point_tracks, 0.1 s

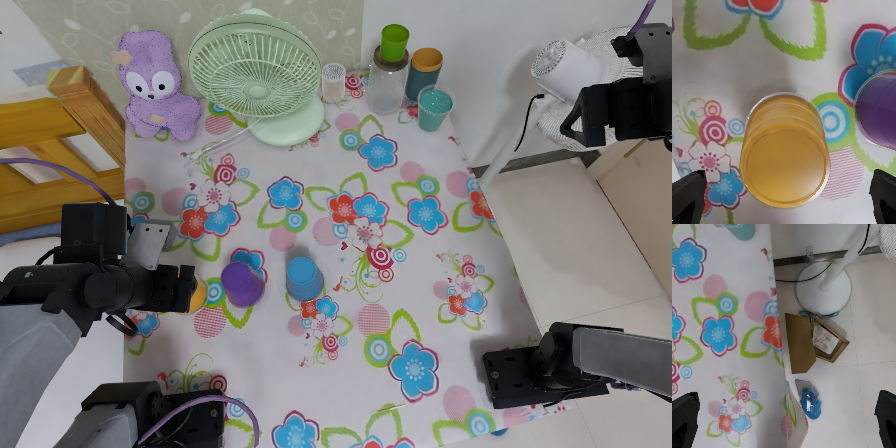R 347 -129 500, -9 -2 100, 99 -11 9, 89. L -277 97 626, 3 11 99, 100 8 -4, 83. Camera 715, 0 -42 -91
0: (697.7, 96.3, 0.381)
1: (563.5, 128.1, 0.496)
2: (641.8, 121.0, 0.505)
10: (122.6, 287.0, 0.507)
11: (196.9, 286.3, 0.624)
12: (134.9, 280.6, 0.628)

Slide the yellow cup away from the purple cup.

0: (697.5, 96.1, 0.381)
1: (563.4, 128.0, 0.496)
2: (641.5, 121.0, 0.505)
10: (139.2, 293.7, 0.543)
11: (204.0, 287.4, 0.663)
12: (144.3, 288.4, 0.662)
